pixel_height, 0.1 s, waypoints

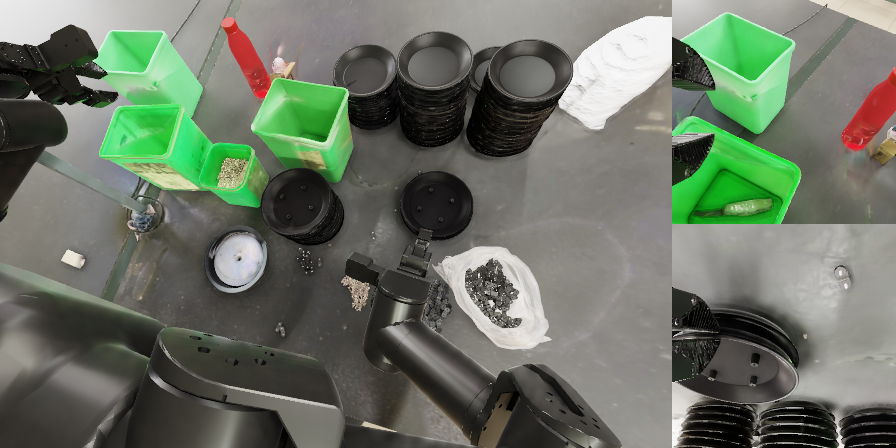R 69 806 249, 29 62 73, 21 -78 59, 5. L -605 519 539, -5 82 57, 30 56 -77, 38. Camera 857, -17 93 33, 98 18 0

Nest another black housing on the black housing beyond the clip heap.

R426237039501499500495 L104085338499500500501
